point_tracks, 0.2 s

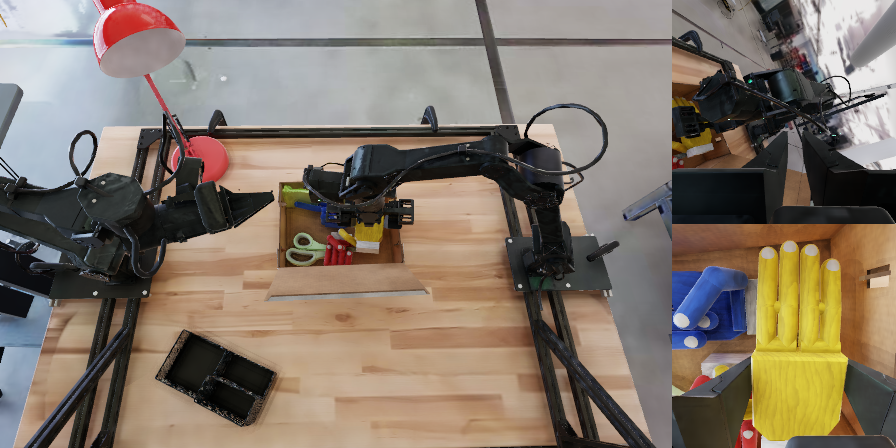R 75 0 836, 9 33 94, 99 4 -11, 61. L -105 -39 571, 93 -28 23, 23 -2 -97, 9. Camera 834, 1 -40 -92
0: (369.4, 203.1, 0.723)
1: (351.6, 223.1, 0.840)
2: (388.4, 224.4, 0.831)
10: (184.2, 220.0, 0.544)
11: (266.4, 197.1, 0.557)
12: (265.4, 198.7, 0.585)

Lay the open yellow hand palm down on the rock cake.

0: (369.3, 204.5, 0.729)
1: (360.6, 224.5, 0.844)
2: (378.8, 225.2, 0.840)
10: (181.5, 221.6, 0.539)
11: (266.5, 205.8, 0.554)
12: (264.8, 205.2, 0.582)
